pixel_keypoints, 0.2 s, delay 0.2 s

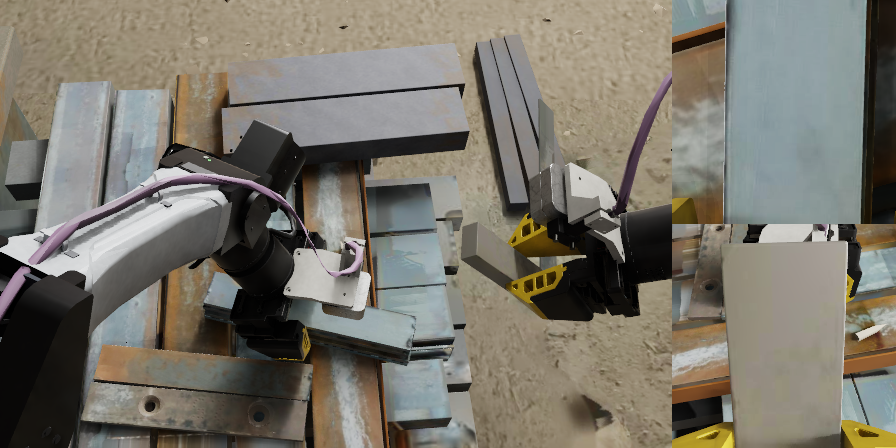R 158 38 612, -83 21 52, 10 -86 51, 32. L -31 95 769, 40 53 75, -20 85 -49, 68. Camera 735, 0 -50 -86

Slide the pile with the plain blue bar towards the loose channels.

R831526500683582514683552487 L417557513460698509479584512
